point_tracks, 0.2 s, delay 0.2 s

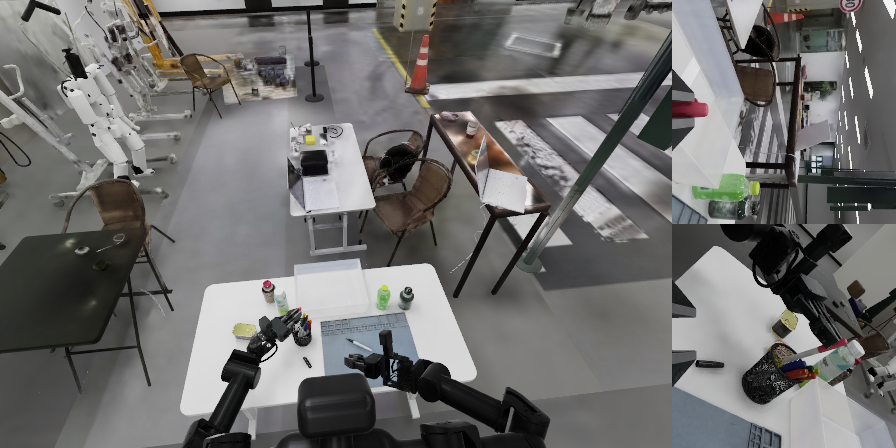R 51 497 1131, -83 3 55, 55 -2 83, 24. L -160 368 1274, 68 -50 54, 74 48 -48, 12. Camera 1349, -2 -70 -71
0: (379.9, 367.2, 1.064)
1: (346.9, 362.1, 1.112)
2: (353.1, 357.4, 1.149)
10: (274.4, 333.4, 1.209)
11: (299.9, 315.7, 1.266)
12: (294.6, 310.9, 1.282)

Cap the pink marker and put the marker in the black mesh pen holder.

0: (379.9, 367.3, 1.064)
1: (346.8, 362.3, 1.112)
2: (353.2, 357.5, 1.150)
10: (275.7, 339.8, 1.241)
11: (299.5, 321.4, 1.302)
12: (296.3, 318.4, 1.312)
